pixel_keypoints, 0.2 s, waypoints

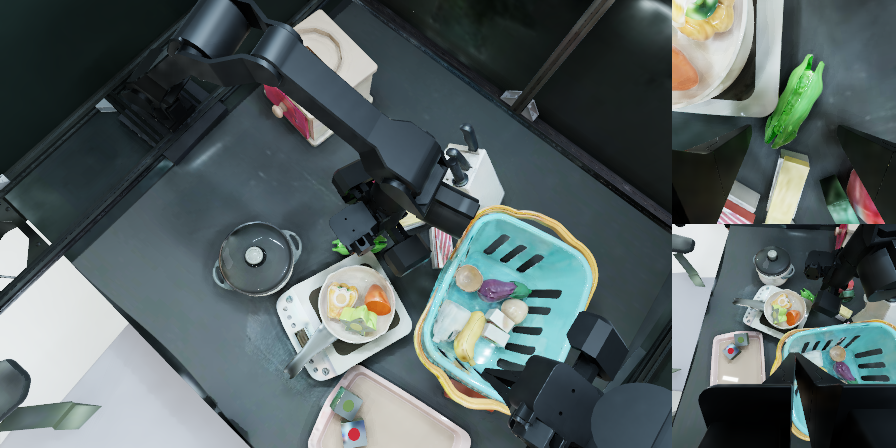R 166 162 451, -48 -13 87, 60 -77 22, 0. L 58 15 715, -13 39 91, -53 -80 27, 80. Camera 735, 1 -24 -97

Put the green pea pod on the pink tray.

R774828500 L550473522518485517549552520
